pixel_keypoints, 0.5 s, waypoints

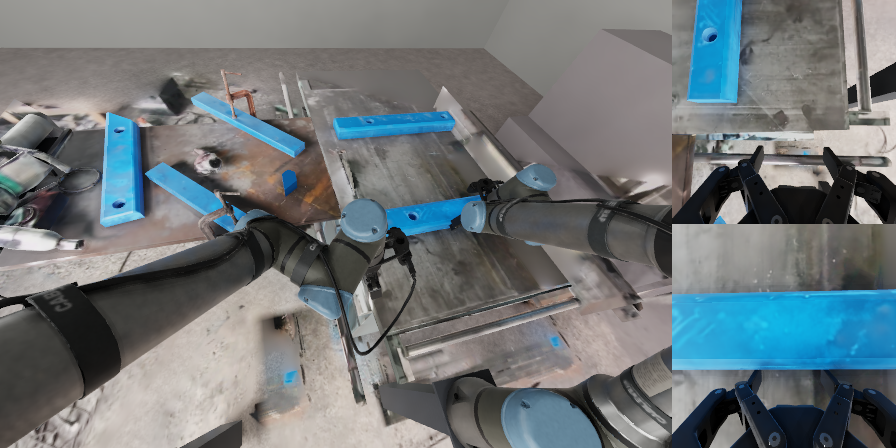R 461 8 868, -14 39 91, 97 -15 21, 88. L 88 140 649, 16 48 86, 24 83 -51, 88. Camera 705, 9 -54 -84

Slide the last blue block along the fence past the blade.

R643472520608496519632489518 L530553500537603503526552497
